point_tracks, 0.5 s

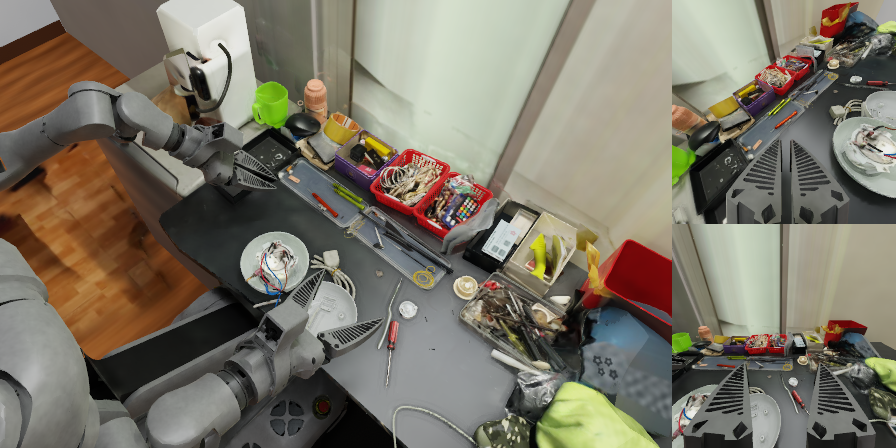R 22 126 778, 63 -36 69, 74 55 -39, 119. L -154 -95 1072, 66 30 69, 3 91 -42, 15. Camera 955, 1 -56 -83
0: (300.5, 336.1, 0.695)
1: (319.0, 274.4, 0.805)
2: (381.1, 325.0, 0.751)
10: (227.0, 162.8, 0.990)
11: (269.4, 189.5, 1.065)
12: (269.9, 176.4, 1.079)

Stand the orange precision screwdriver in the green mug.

0: (300.5, 336.1, 0.695)
1: (319.0, 274.4, 0.805)
2: (381.0, 325.0, 0.751)
10: (262.3, 159.8, 1.006)
11: (291.0, 193.2, 1.091)
12: (295.8, 180.1, 1.102)
